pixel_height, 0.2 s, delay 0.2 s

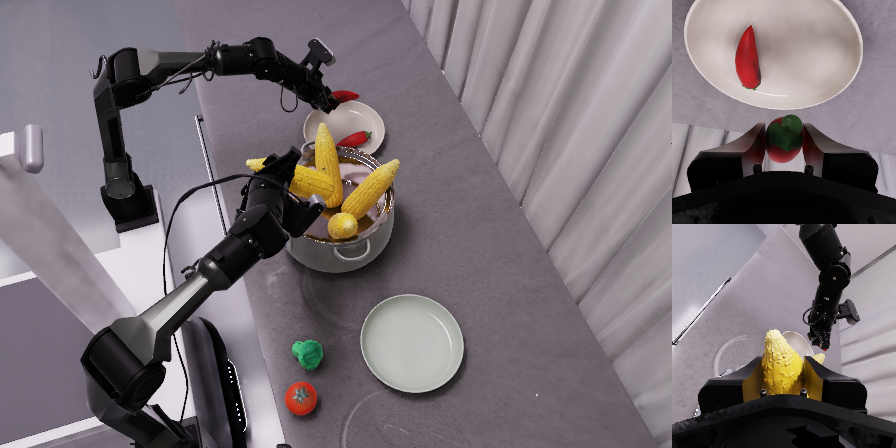R -120 805 631, -6 47 88, 64 -66 39, 39. L -16 945 943, 58 77 27, -50 8 86, 31. Camera 1073, 0 84 54, 100 0 0

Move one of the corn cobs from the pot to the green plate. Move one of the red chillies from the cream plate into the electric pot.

R283171278491500485461 L340100160494519500469
